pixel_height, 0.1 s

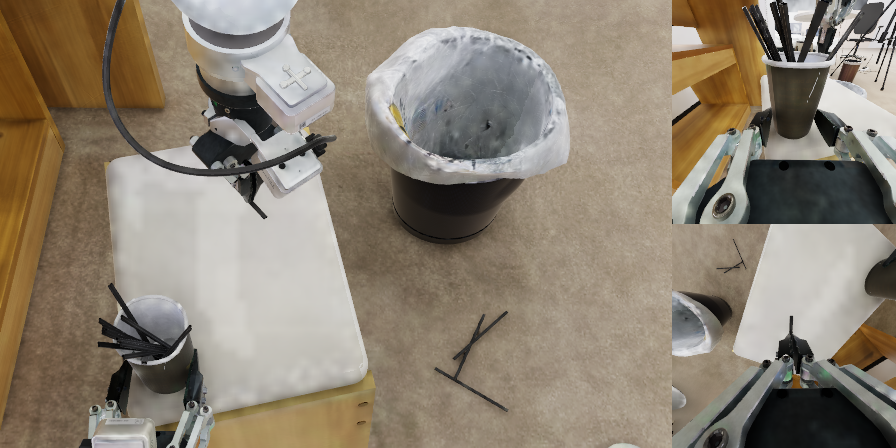R -82 643 420, -7 100 2, -77 -4 -64, 2. L -154 682 268, 0 23 97, 100 0 0, 56. Camera 1138, 0 86 52, 100 0 0

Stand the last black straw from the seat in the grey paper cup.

R232197518488513500498 L163360455500500500495
